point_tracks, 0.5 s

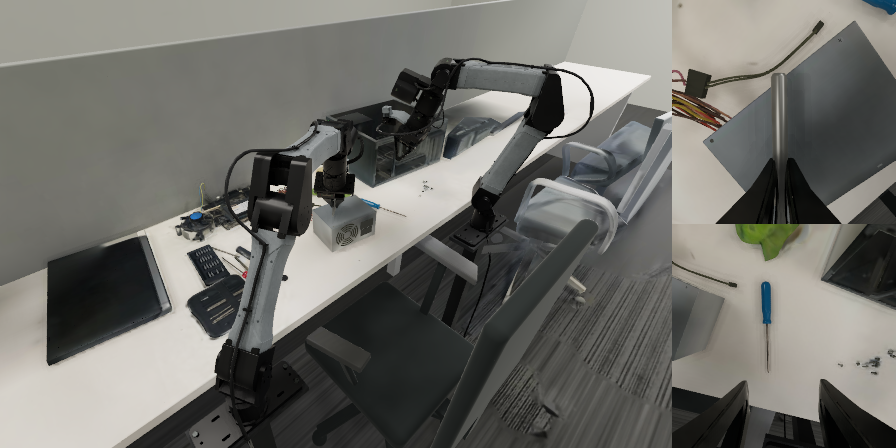R 195 -209 996, -28 64 72, 54 -51 67, 49. L -4 -58 936, 0 56 83, 100 8 -5, 9. Camera 647, 0 -79 -61
0: (421.2, 117.3, 0.910)
1: (397.6, 157.3, 0.973)
2: (407.2, 148.5, 1.019)
10: (334.7, 173.3, 0.837)
11: (339.8, 203.5, 0.935)
12: (329.4, 202.7, 0.937)

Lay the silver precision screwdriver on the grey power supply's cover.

0: (421.1, 117.4, 0.910)
1: (397.6, 157.4, 0.973)
2: (407.3, 148.5, 1.020)
10: (341.5, 178.8, 0.855)
11: (346.0, 207.2, 0.954)
12: (338.9, 206.7, 0.956)
